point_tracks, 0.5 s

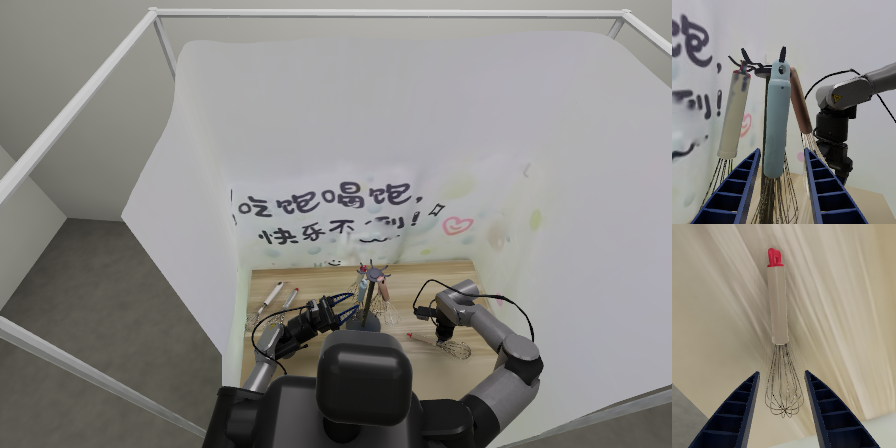R 390 408 1278, 5 64 77, 37 -72 58, 43. L 55 254 1137, 88 -48 -5, 33 68 -65, 42. Camera 1350, 2 -62 -78
0: (448.3, 320.6, 1.186)
1: (440.1, 342.3, 1.260)
2: (443.4, 327.0, 1.296)
10: (320.8, 318.3, 1.143)
11: (356.3, 309.4, 1.116)
12: (349.5, 293.8, 1.157)

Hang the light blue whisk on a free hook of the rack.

0: (448.2, 320.6, 1.186)
1: (440.0, 342.5, 1.260)
2: (443.4, 326.9, 1.296)
10: (315.1, 320.4, 1.138)
11: (350.7, 311.5, 1.112)
12: (343.9, 295.6, 1.153)
